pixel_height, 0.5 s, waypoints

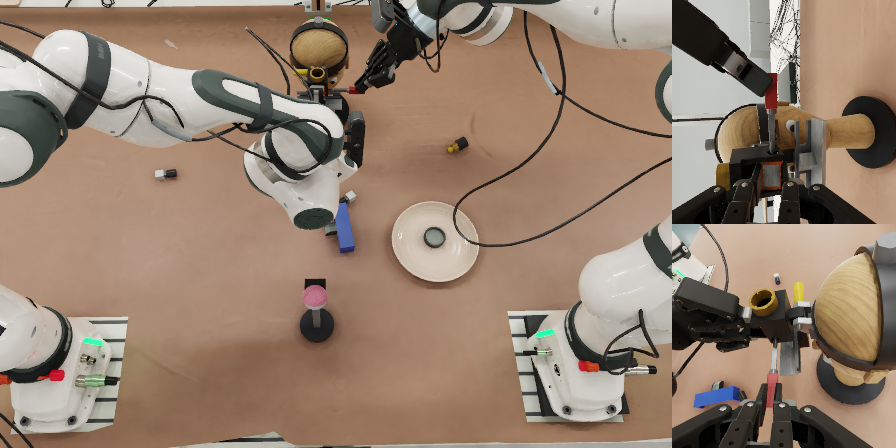R 65 833 706, -61 76 -20, 0 26 97, 11. L -27 841 692, 2 26 97, -1 97 -26, 22. Camera 1072, 1 91 42, 100 -1 0

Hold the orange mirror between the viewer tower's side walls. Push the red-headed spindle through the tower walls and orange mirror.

R361086240500499499489 L318093229499499499478
